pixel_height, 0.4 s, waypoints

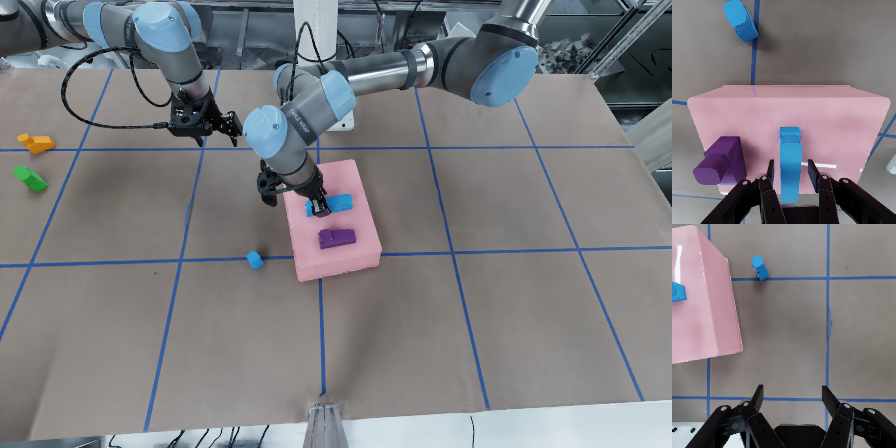R -290 616 517, 0 100 0, -100 0 -4, 87. L 0 650 363, 33 94 8, -23 0 97, 54. Camera 789, 4 91 42, 100 -5 0

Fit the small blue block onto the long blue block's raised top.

R219144172500500500501 L325197170500500500501
